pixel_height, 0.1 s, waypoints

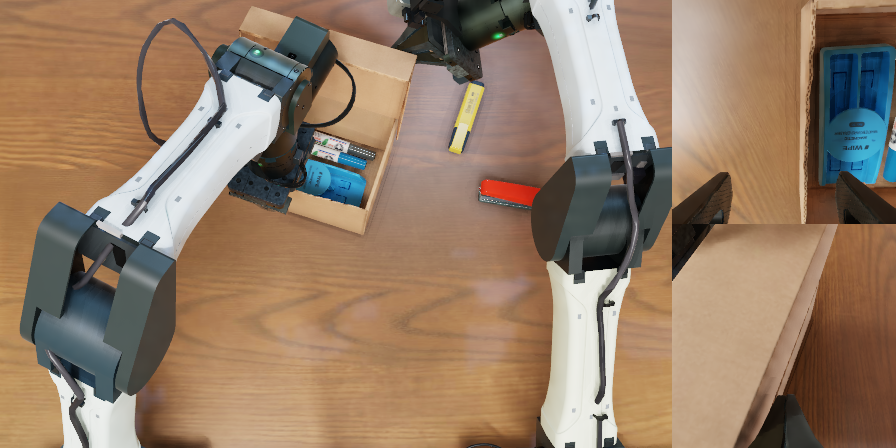R 88 708 446, -77 63 -4, -5 0 100, 0. L -52 795 318, -1 100 -1, 34 1 94, 49. Camera 914, 3 95 32, 100 -3 0

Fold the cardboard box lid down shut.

R392062203502500502500 L263182146504499498501
